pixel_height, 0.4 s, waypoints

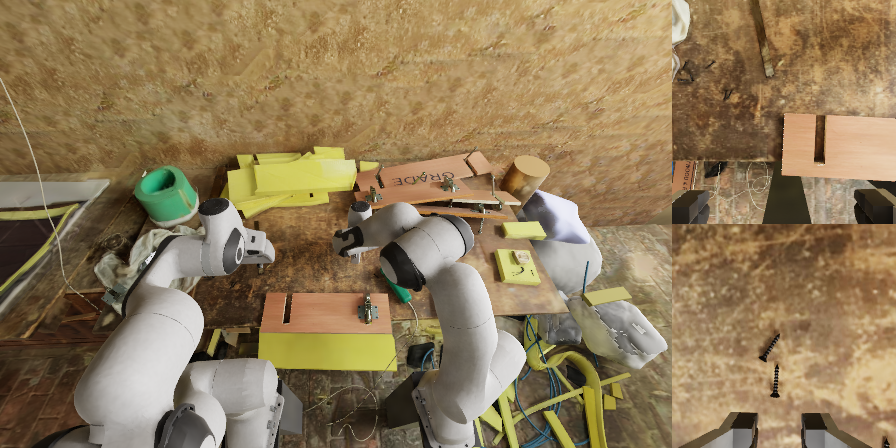R 82 1039 673, 0 100 -1, 14 1 99, 23. L -291 763 437, -1 100 2, 100 1 4, 78. Camera 1091, -1 79 62, 100 1 0

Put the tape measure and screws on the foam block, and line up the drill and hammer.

R357249053500500499501
